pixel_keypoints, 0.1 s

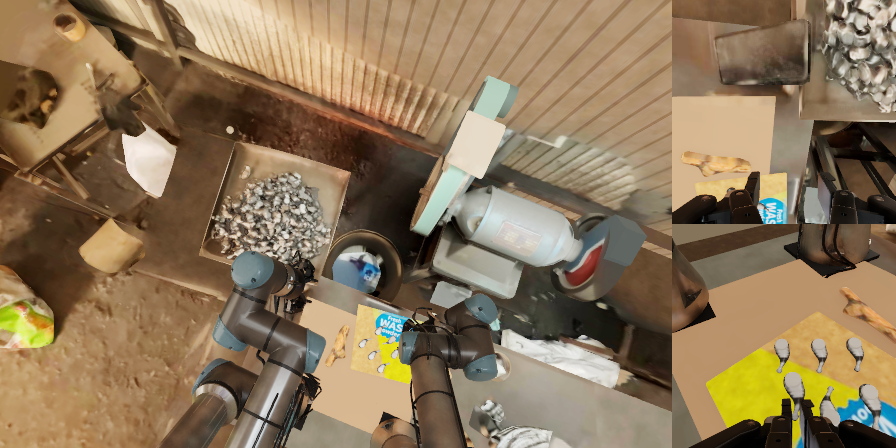R 201 369 1141, -51 53 67, -59 -79 17, 10. L -69 178 1028, 33 29 90, 28 -94 20, 52. Camera 1234, 1 -21 -98

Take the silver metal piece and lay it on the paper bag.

R596666516571691515567683513 L454588499477580498470615500
